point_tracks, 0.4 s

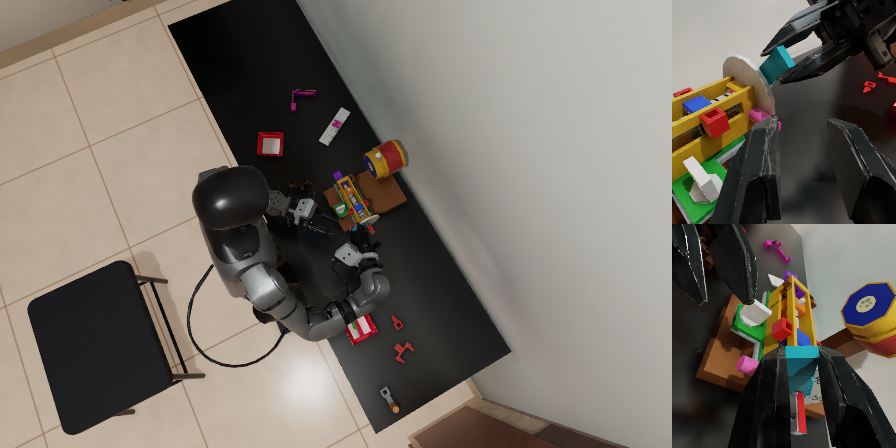R 55 12 1157, -25 -83 49, 62 -53 -58, 18. L -7 7 1175, 93 37 3, -35 90 -26, 29. Camera 1257, 0 -28 -96
0: (369.2, 267.8, 1.098)
1: (352.0, 232.1, 1.168)
2: (361.0, 224.8, 1.146)
10: (292.7, 210.3, 1.172)
11: (330.5, 234.6, 1.169)
12: (336.7, 218.6, 1.182)

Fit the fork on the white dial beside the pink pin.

0: (370.0, 267.6, 1.104)
1: (355.2, 230.3, 1.169)
2: (360.0, 226.5, 1.158)
